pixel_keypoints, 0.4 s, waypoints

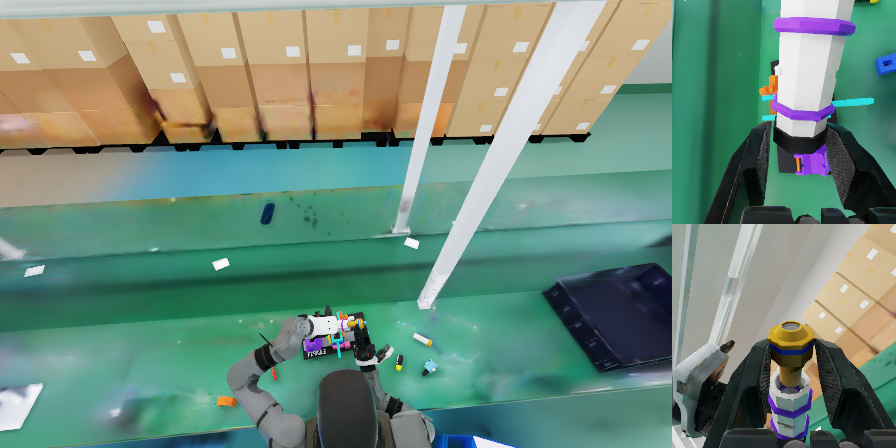R 73 319 855, -19 -97 11, 44 2 90, 29. L -26 336 899, 51 26 82, 9 93 -36, 36. Camera 1129, -1 -66 -75

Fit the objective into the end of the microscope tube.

R528711506519654521521650491 L470655499492657507491647493
